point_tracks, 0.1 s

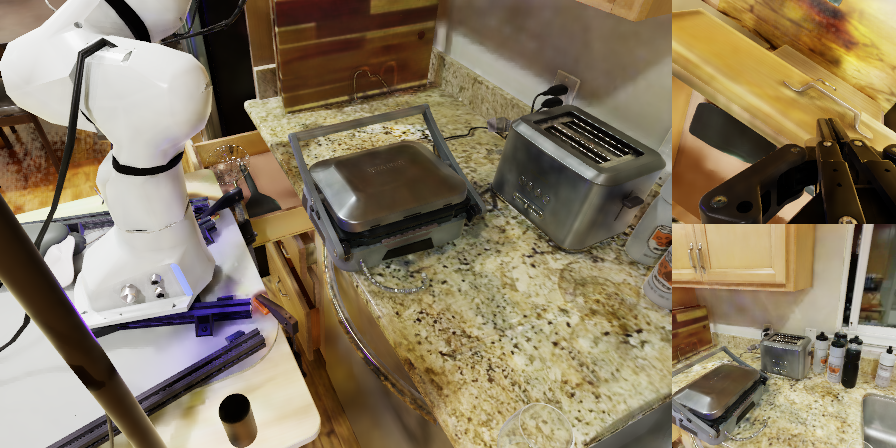R -426 -145 1164, 36 76 54, -72 -14 68, 0. Camera 664, 0 -73 -68
0: (149.3, 130.0, 1.099)
1: (177.7, 169.8, 1.157)
2: (174.2, 169.4, 1.170)

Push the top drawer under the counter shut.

0: (141.9, 132.5, 1.098)
1: (173.0, 171.0, 1.155)
2: (170.5, 170.1, 1.171)
